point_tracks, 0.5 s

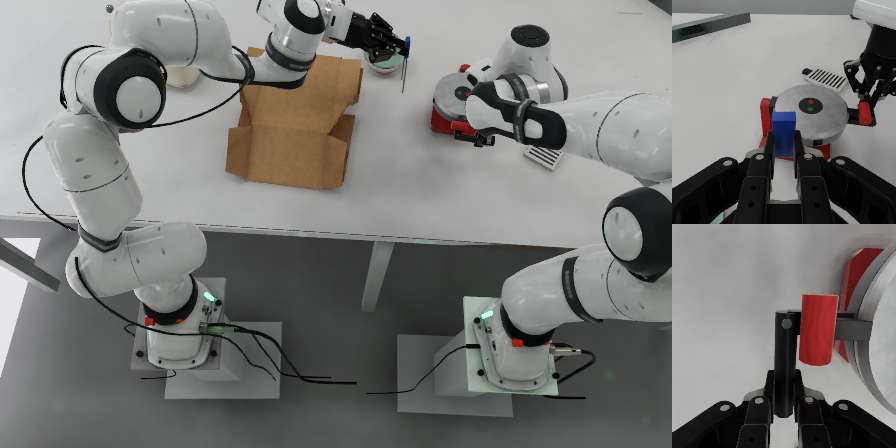R 349 -204 1235, -2 41 91, 16 -90 41, 17. L 156 -413 1193, 90 17 39, 1 91 -40, 18. Camera 1129, 1 -41 -91
0: (494.6, 109.5, 1.126)
1: (479.2, 146.3, 1.228)
2: (479.9, 133.6, 1.243)
10: (357.1, 31.8, 1.146)
11: (402.9, 54.3, 1.186)
12: (402.0, 41.8, 1.201)

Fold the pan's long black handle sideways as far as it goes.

0: (505.0, 95.6, 1.087)
1: (484.8, 144.9, 1.175)
2: (488.2, 113.6, 1.215)
10: (357.0, 31.9, 1.146)
11: (402.7, 51.4, 1.190)
12: (402.2, 44.8, 1.198)
